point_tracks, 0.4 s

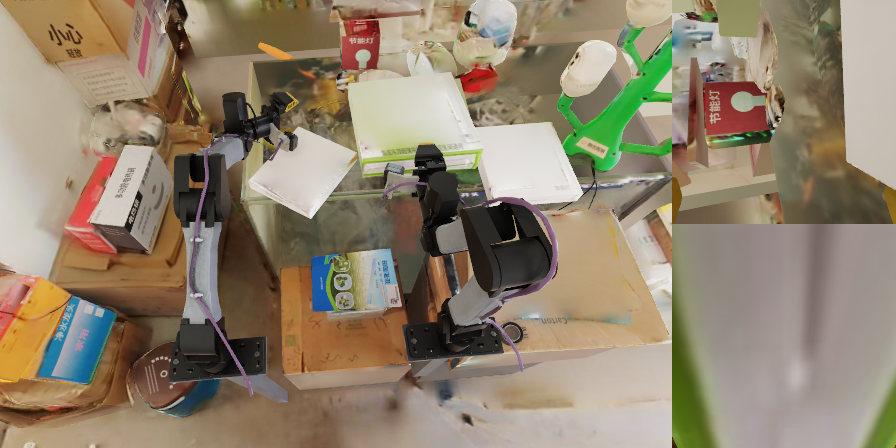R 203 -164 928, -5 -83 55, -4 -55 -84, 47. L -122 -301 1106, 78 -38 50, -16 65 75, 93. Camera 896, -2 -47 -88
0: (431.1, 194.8, 0.862)
1: (419.7, 164.3, 0.956)
2: (423.8, 144.5, 0.899)
10: (255.3, 128.5, 1.047)
11: (291.3, 134.0, 1.148)
12: (294.5, 100.2, 1.064)

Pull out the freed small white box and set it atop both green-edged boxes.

0: (431.7, 193.3, 0.855)
1: (421.7, 154.5, 0.926)
2: (423.4, 147.7, 0.905)
10: (252.5, 129.7, 0.957)
11: (287.2, 128.4, 1.065)
12: (288.5, 91.9, 0.977)
